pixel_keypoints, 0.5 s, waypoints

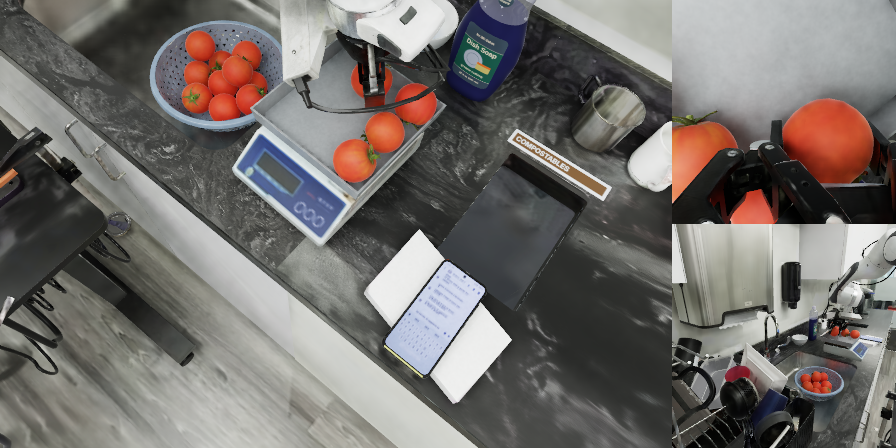R 53 -208 712, 10 23 97, -7 -97 24, 58. Camera 672, 6 -41 -91

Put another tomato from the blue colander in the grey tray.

R539222520543310524540277510
